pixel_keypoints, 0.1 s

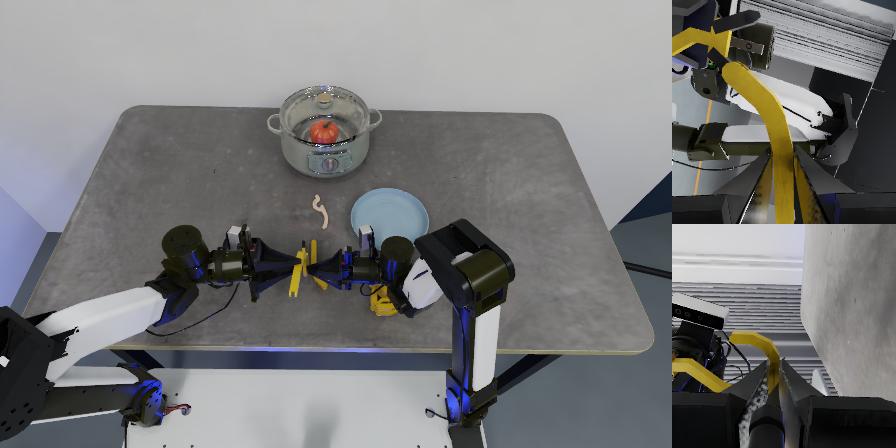R -51 96 841, -100 -1 4, 3 58 81, 6. L -73 73 710, 100 -2 4, 1 -78 -62, 12. Camera 852, 2 -57 -82

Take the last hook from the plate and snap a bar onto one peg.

R533570499475566502476573496 L393565515460557520460569510
